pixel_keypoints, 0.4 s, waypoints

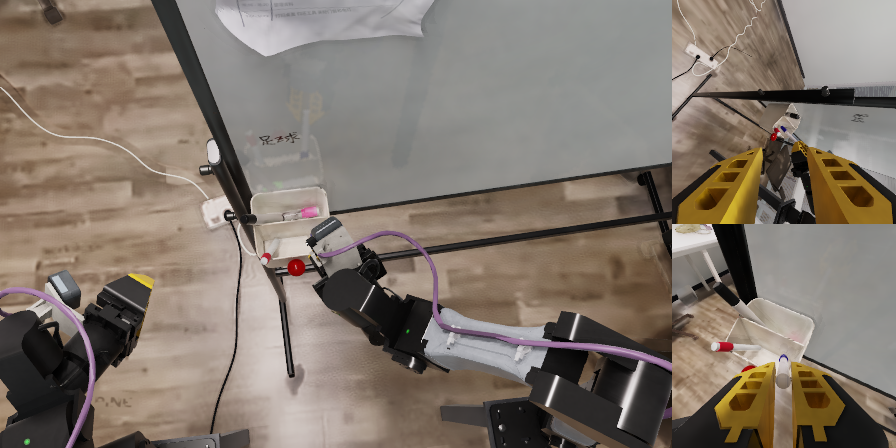R -15 33 923, -44 -57 69, 83 -56 7, 11. L -262 94 813, 35 -59 73, 35 -64 -69, 40. Camera 1914, 0 -29 -96

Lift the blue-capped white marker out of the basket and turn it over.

R540602406489532415500521417 L249703500310583498305622502
